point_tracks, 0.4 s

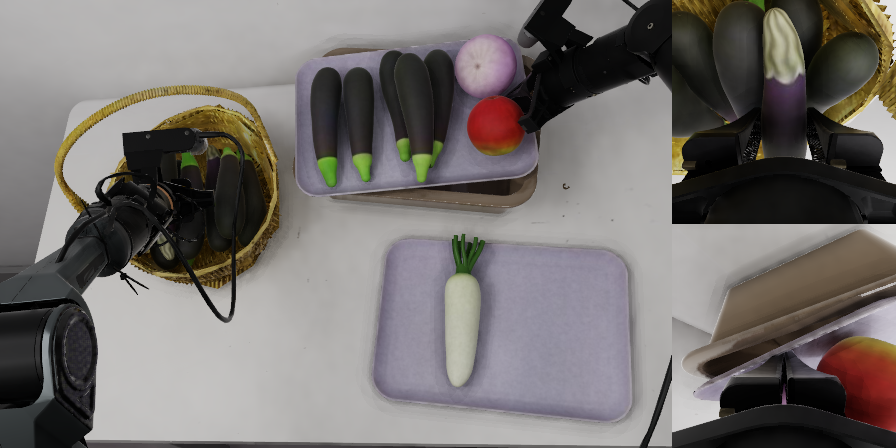R 224 -154 878, -47 14 87, -55 72 -42, 0. L -229 -33 918, -10 -12 99, -99 10 -9, 37. Camera 863, -17 -42 -89
0: (587.7, 70.2, 0.774)
1: (516.6, 97.1, 0.882)
2: (509.6, 107.4, 0.874)
10: (147.9, 207.1, 0.799)
11: (141.0, 200.9, 0.915)
12: (184.6, 196.5, 0.920)

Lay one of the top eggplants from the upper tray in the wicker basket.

0: (587.8, 70.3, 0.774)
1: (516.7, 97.2, 0.882)
2: (509.7, 107.5, 0.874)
10: (147.4, 205.5, 0.803)
11: (146.7, 198.5, 0.920)
12: (177.8, 195.2, 0.924)
